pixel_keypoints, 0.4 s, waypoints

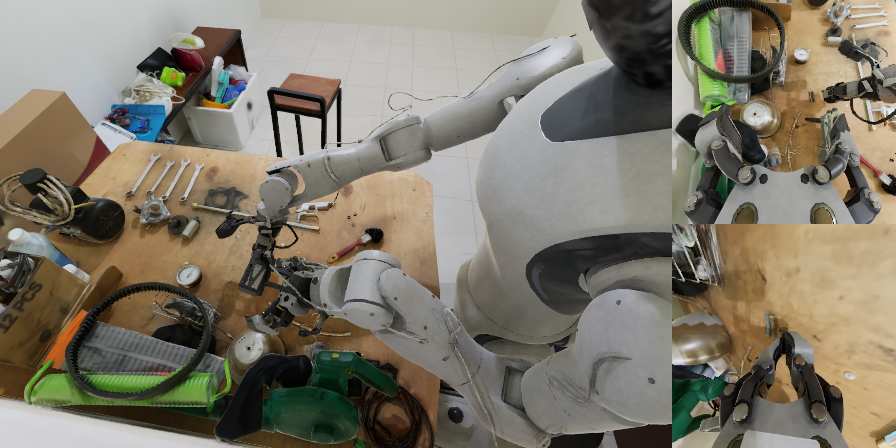R -213 111 873, -33 82 47, 9 -47 88, 4. L -141 137 616, -80 16 57, 24 -80 55, 120. Camera 812, 0 -57 -82

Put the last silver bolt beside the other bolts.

R433516500422570504423566496 L475601500442556503414658498
